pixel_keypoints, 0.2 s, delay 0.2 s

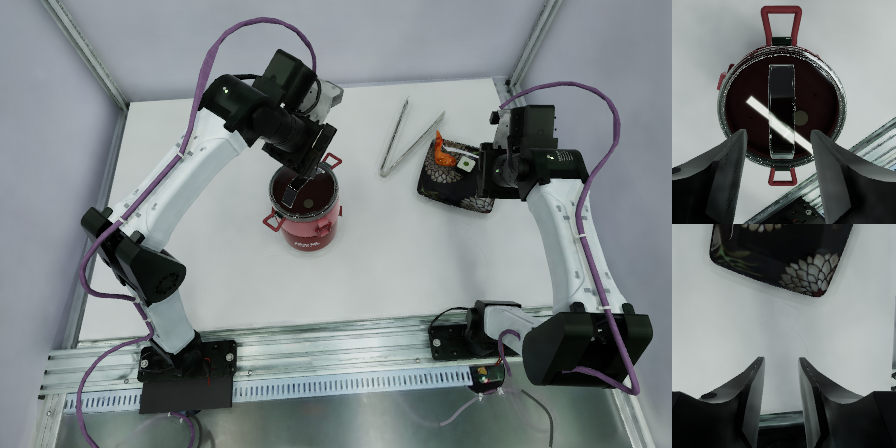R 306 -71 802, 4 -11 99, 100 2 -3, 30. L -63 -116 761, 33 5 94, 79 54 -30, 55. Camera 888, -2 -46 -89

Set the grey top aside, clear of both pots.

R674450500636447500664448500 L438389502480433502449402505
